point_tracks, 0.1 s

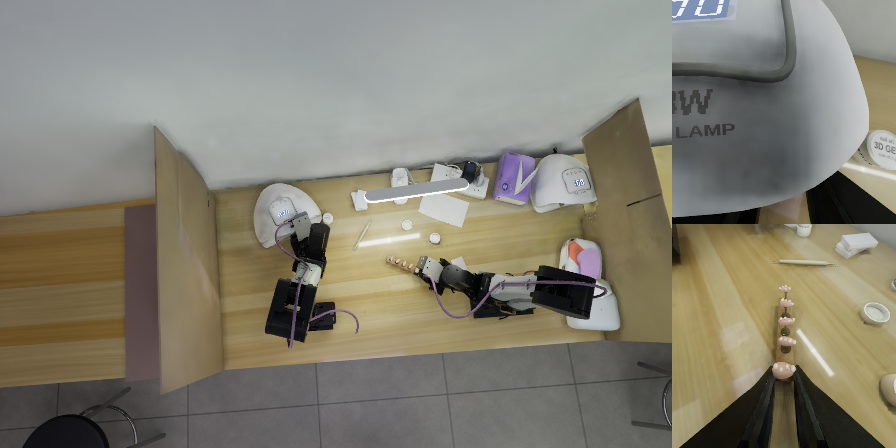R 264 150 1400, -69 -14 71, 39 -89 21, 18. L -108 21 1429, -28 -45 85, 92 -37 10, 35. Camera 1423, 0 -23 -97
0: (452.1, 280.0, 1.314)
1: (416.8, 276.8, 1.396)
2: (421.1, 265.9, 1.403)
10: (311.0, 249.0, 1.327)
11: (310.4, 227.4, 1.432)
12: (294.7, 233.7, 1.426)

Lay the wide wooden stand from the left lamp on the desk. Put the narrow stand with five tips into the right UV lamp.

0: (457.2, 279.0, 1.291)
1: (423.9, 270.3, 1.380)
2: (427.5, 264.0, 1.385)
10: (313.5, 262.0, 1.317)
11: (309.9, 241.4, 1.423)
12: (297.5, 246.7, 1.417)
